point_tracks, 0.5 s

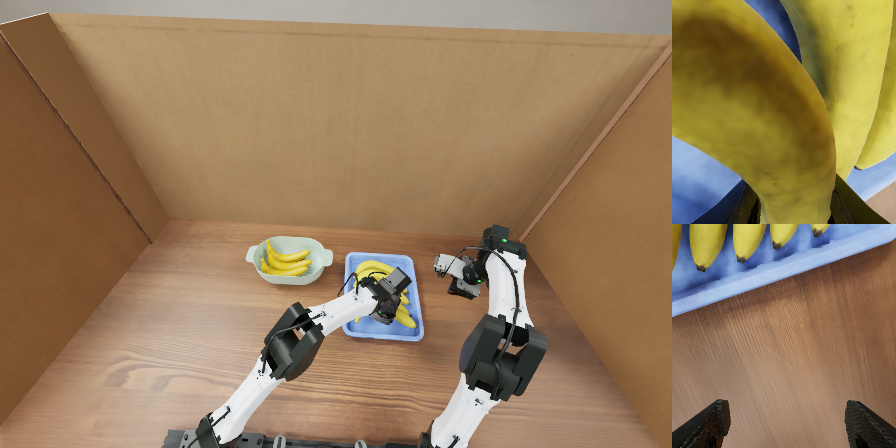R 351 180 827, -18 46 87, 38 -78 49, 58. L 177 283 906, 33 44 84, 44 -86 27, 32. Camera 901, 2 -69 -72
0: (478.0, 271.5, 0.722)
1: (450.6, 295.6, 0.807)
2: (455.2, 272.6, 0.846)
10: (382.9, 302.8, 0.806)
11: (392.6, 302.6, 0.913)
12: (386.6, 317.5, 0.899)

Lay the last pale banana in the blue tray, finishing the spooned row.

0: (478.0, 271.5, 0.722)
1: (450.7, 295.6, 0.808)
2: (455.2, 272.6, 0.846)
10: (382.9, 305.6, 0.824)
11: (392.2, 303.7, 0.935)
12: (384.4, 322.4, 0.915)
